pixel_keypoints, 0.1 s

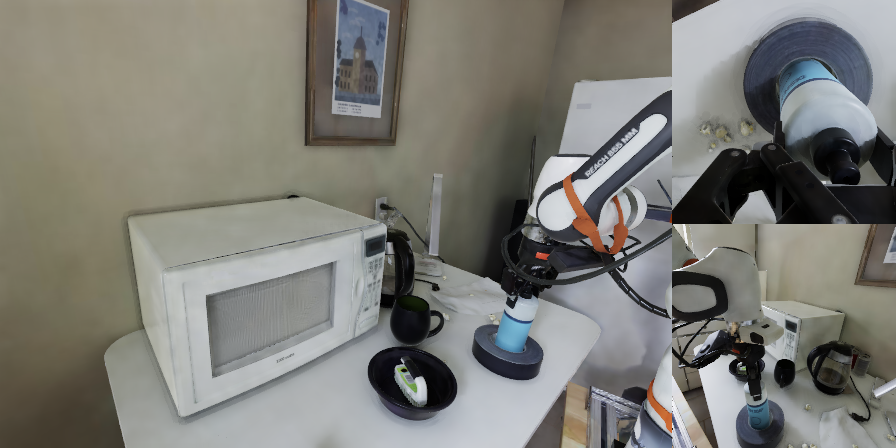R 436 183 765, -5 92 40, -95 8 -29, 59. Camera 544, 4 -96 -28

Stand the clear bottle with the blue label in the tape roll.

R699549499701611503666621495
